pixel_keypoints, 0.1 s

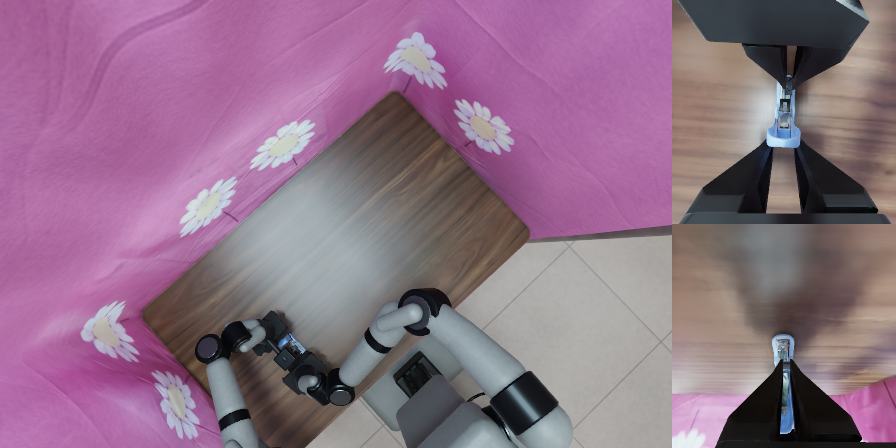R -103 366 1142, -27 -21 94, -73 69 -5, 8. L -152 309 1133, 32 35 88, -69 73 -4, 23. Camera 1205, 0 -7 -100

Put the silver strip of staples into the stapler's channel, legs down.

R473732503467691503461699503 L424660500441675500449661500
